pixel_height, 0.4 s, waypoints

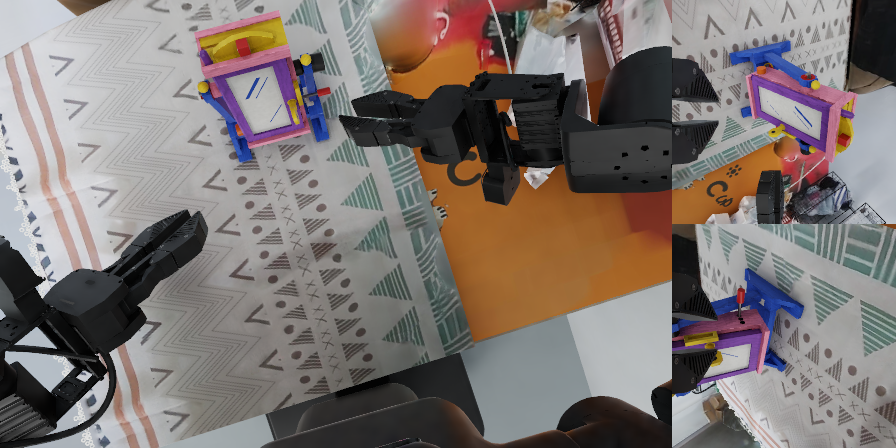R 33 621 148, -72 65 22, -56 -36 -75, 28. L -176 548 -4, 44 69 58, 88 -47 -10, 18. Camera 808, 1 100 -1, 100 -1 0

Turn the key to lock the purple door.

R329110208480521461498 L190225260500500500501
